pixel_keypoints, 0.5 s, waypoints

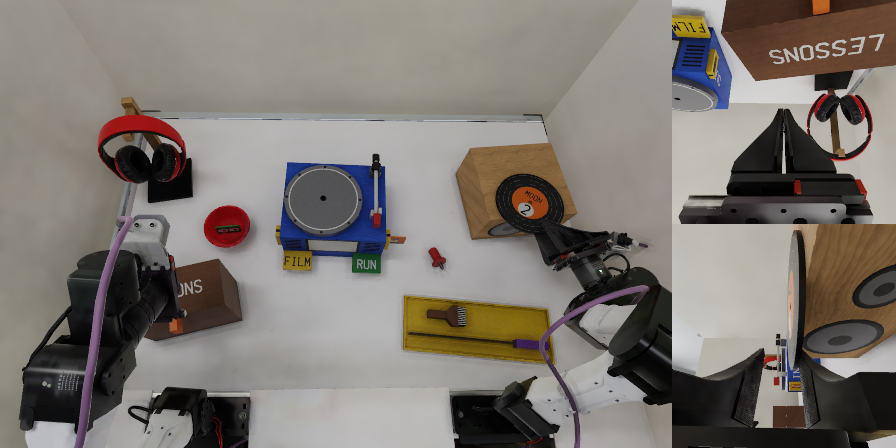R 446 8 827, -29 -86 42, 3 43 90, 35. L -265 100 638, -3 -36 93, -100 2 -2, 0. Camera 887, 2 -41 -91

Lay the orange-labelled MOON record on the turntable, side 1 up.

R735579513714494511700512516
